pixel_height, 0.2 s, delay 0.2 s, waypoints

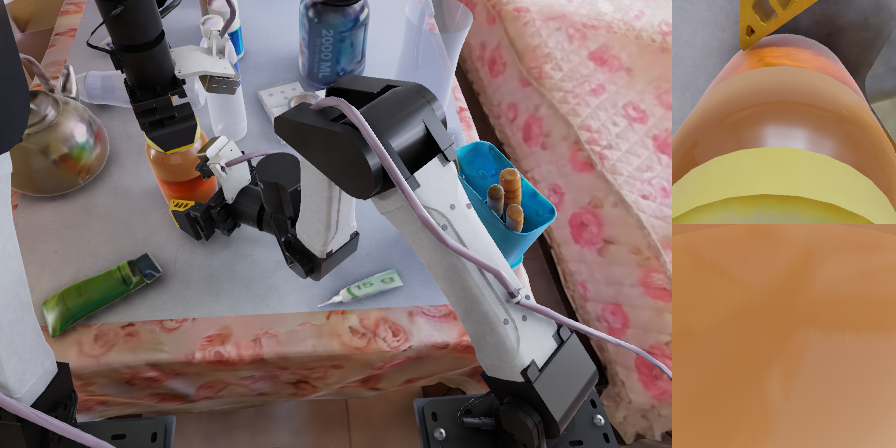R -180 568 458, -87 17 47, 48 1 88, 82. L -195 453 468, 3 100 2, 43 0 -90, 69. Camera 608, 5 82 57, 100 -6 0

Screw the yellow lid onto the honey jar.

R196186039500497500489 L170125155500502501521
